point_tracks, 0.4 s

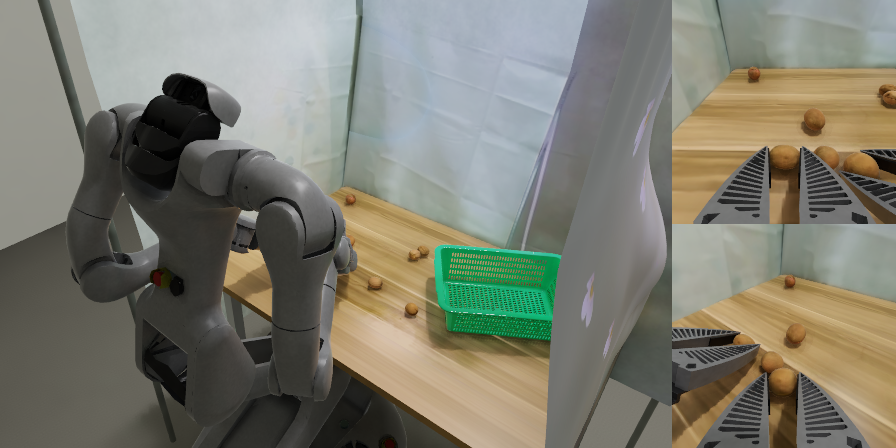R 9 101 1489, 3 11 99, 100 3 -4, 37. L -55 60 1546, 52 12 85, 77 36 -52, 39. Camera 951, 0 -83 -56
0: (337.7, 258.1, 1.369)
1: (329.0, 259.5, 1.490)
2: (349.1, 260.1, 1.488)
10: (293.5, 240.6, 1.444)
11: (325.0, 248.3, 1.530)
12: (310.0, 240.7, 1.561)

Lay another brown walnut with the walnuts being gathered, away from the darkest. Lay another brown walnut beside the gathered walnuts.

0: (338.0, 259.7, 1.372)
1: (327.3, 260.9, 1.493)
2: (351.4, 261.6, 1.490)
10: (293.1, 242.5, 1.447)
11: (326.0, 250.7, 1.531)
12: (307.9, 241.7, 1.568)
